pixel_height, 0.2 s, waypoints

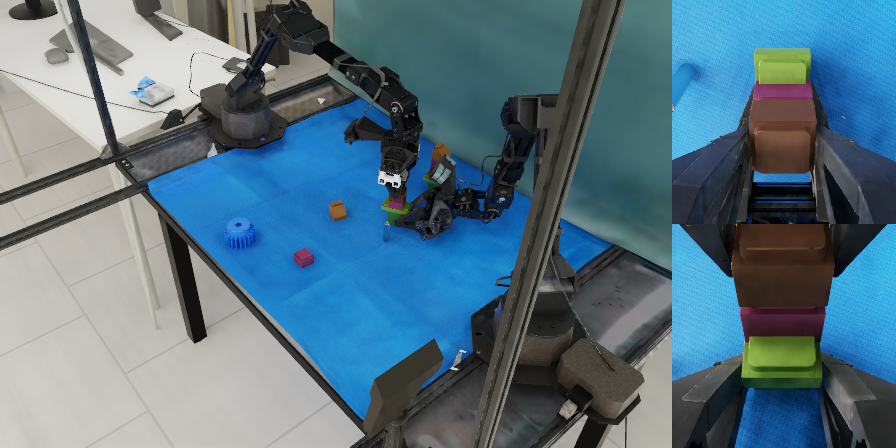R 146 873 1070, -84 42 34, 38 1 93, 31. L 134 803 1076, 0 100 -1, 37 1 93, 31. Camera 891, 0 64 77, 100 0 0

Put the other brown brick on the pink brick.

R401216018501501500485 L398190090500500500486
